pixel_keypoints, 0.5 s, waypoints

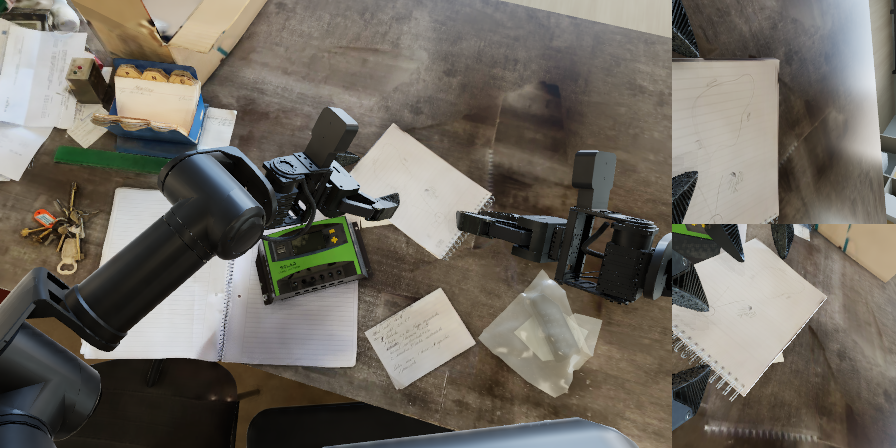R 218 -13 770, -51 -23 83, 85 0 52, 50. L 81 -81 814, 66 -18 73, 63 66 -41, 95. Camera 800, 0 -35 -94

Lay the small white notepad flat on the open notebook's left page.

R668516460589493461618490462 L472466455545478459498418462
